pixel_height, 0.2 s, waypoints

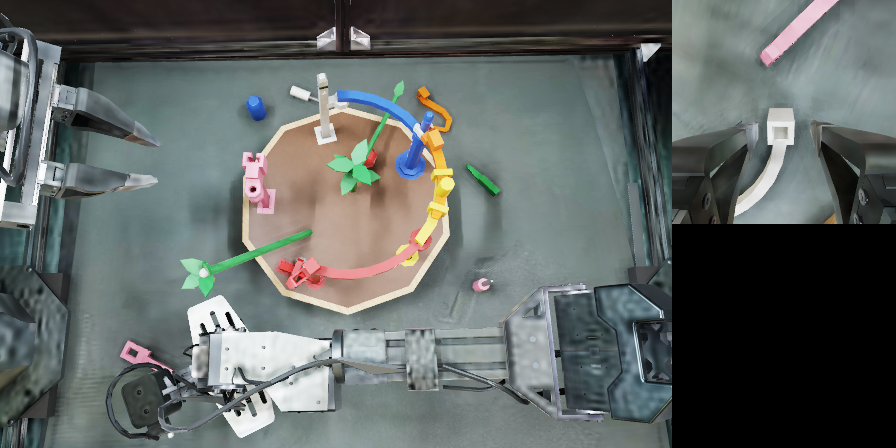R -135 690 -32, -18 98 -7, -41 -1 91, 39. L -179 446 158, 83 55 -3, 5 -1 100, 30. Camera 718, -1 98 22, 100 1 0

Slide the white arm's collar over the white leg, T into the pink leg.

R240363017500500498501 L145160272500500500501
